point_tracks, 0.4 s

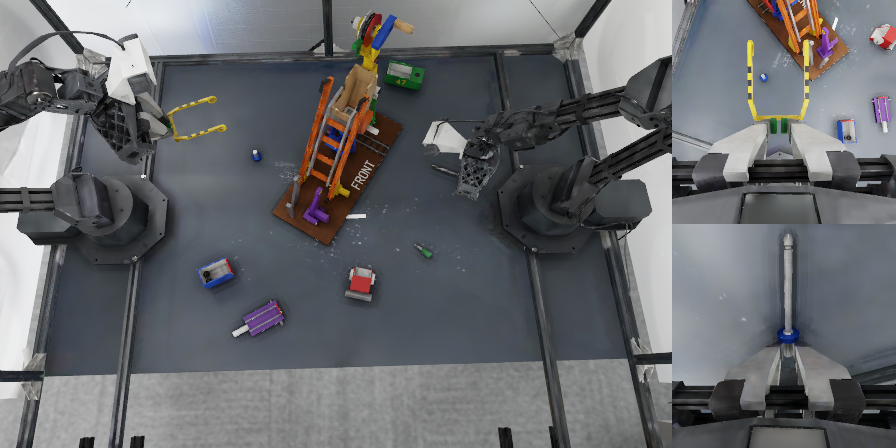R 313 -100 1024, 11 34 93, 41 -87 27, 9. L -289 -159 757, 48 9 87, 35 89 -28, 18. Camera 968, -1 -30 -95
0: (485.0, 153.8, 0.912)
1: (472.3, 185.2, 1.020)
2: (476.6, 174.2, 1.028)
10: (95.8, 106.3, 0.653)
11: (166.4, 138.2, 0.752)
12: (160.9, 119.5, 0.763)

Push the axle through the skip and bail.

0: (479.4, 153.8, 0.876)
1: (467.5, 183.7, 0.986)
2: (470.2, 175.8, 0.992)
10: (95.8, 106.3, 0.653)
11: (165.1, 133.8, 0.754)
12: (162.2, 123.9, 0.760)
